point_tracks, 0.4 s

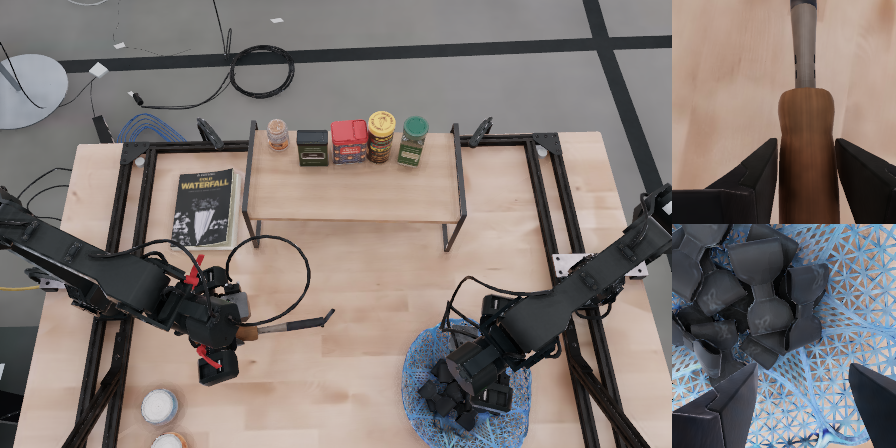R 267 240 928, 2 42 91, 24 -88 41, 48. L -171 189 906, 39 38 84, 21 85 -49, 30. Camera 1033, 0 -42 -91
0: (505.4, 345.2, 0.819)
1: (484.5, 379.1, 0.914)
2: (489.1, 341.0, 0.942)
10: (194.0, 316.9, 0.805)
11: (238.7, 347.3, 0.894)
12: (235.4, 319.8, 0.918)

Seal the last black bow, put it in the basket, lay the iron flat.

0: (518.0, 335.7, 0.767)
1: (494.4, 372.8, 0.861)
2: (498.8, 332.5, 0.889)
10: (229.0, 382.7, 0.801)
11: (270.9, 377.5, 0.908)
12: (263.5, 369.2, 0.915)
